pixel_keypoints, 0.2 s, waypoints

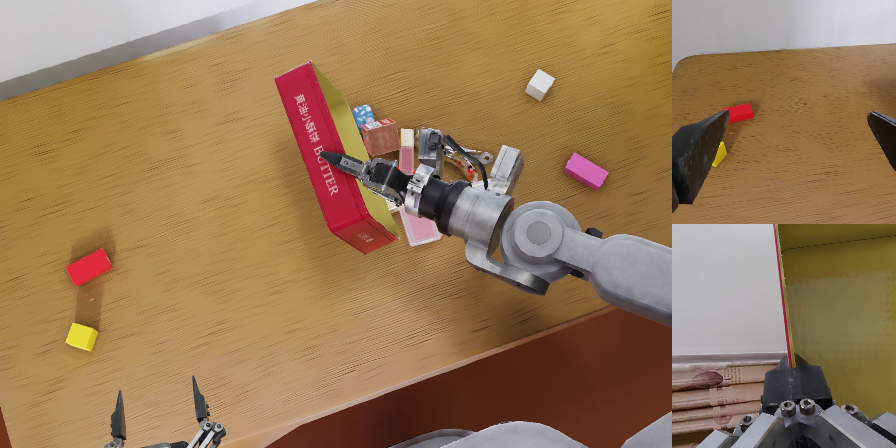R -13 -87 1132, -86 -36 36, 30 21 93, 3. L -218 199 1074, -20 -82 54, 98 -19 7, 88. Camera 1290, 0 -29 -96

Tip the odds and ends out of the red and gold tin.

R544465492462418503468421499
